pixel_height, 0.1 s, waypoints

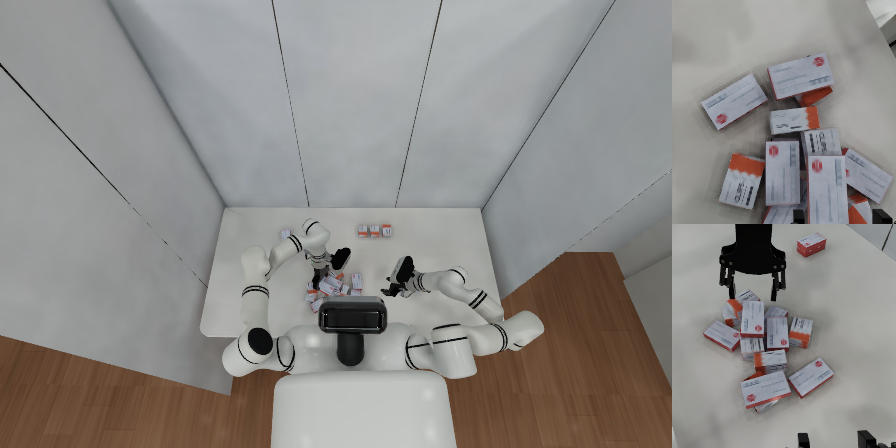R 161 1238 451, -48 84 26, 46 -1 89, 44. L -86 1292 491, 1 99 -13, -47 -11 -88, 59. Camera 1396, -2 87 50, 100 2 0

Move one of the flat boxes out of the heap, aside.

R388285158500500500502 L325286066500499500500
